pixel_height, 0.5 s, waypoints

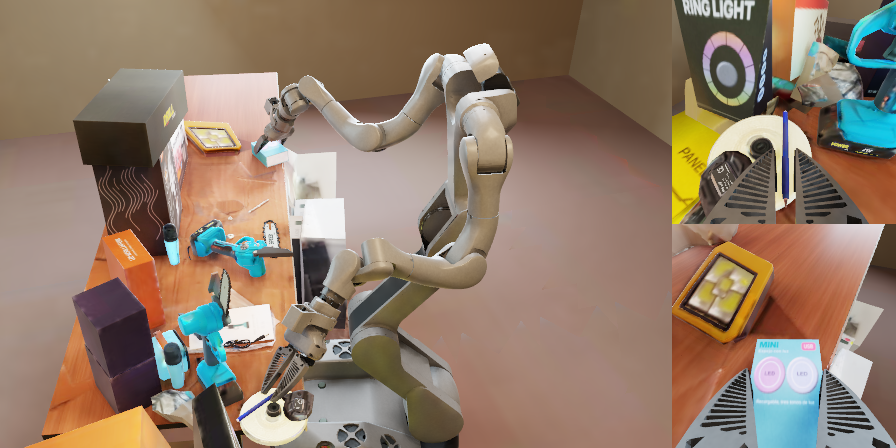R -247 1187 2231, -34 79 50, 83 0 56, 92. L -146 1193 1068, -54 65 -54, -71 0 71, 24. Base. Camera 1228, 0 56 83, 100 0 0

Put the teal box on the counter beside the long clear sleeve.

R267141067505500505478 L271374078498499501528 B500500500
